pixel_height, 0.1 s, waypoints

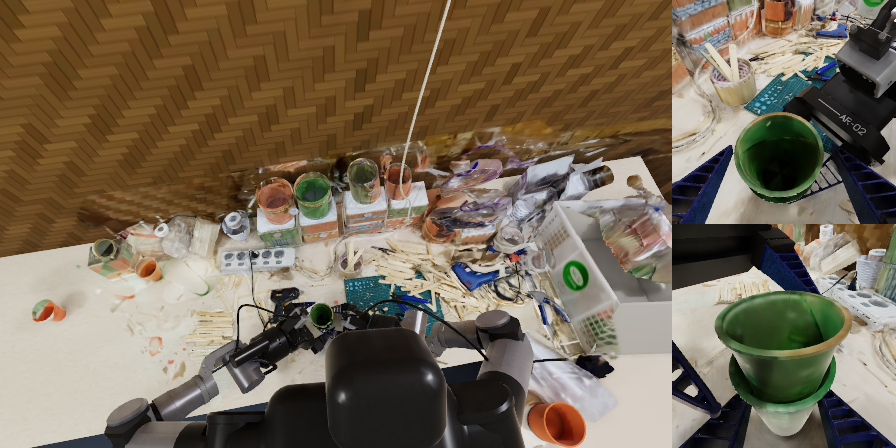R -58 1229 241, -94 26 20, 21 0 98, 55. L -55 1170 241, 72 43 54, 62 -5 -79, 95. Camera 1275, -1 91 42, 100 1 0

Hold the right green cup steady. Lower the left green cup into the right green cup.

R322320045499501500539 L321317110500500502501
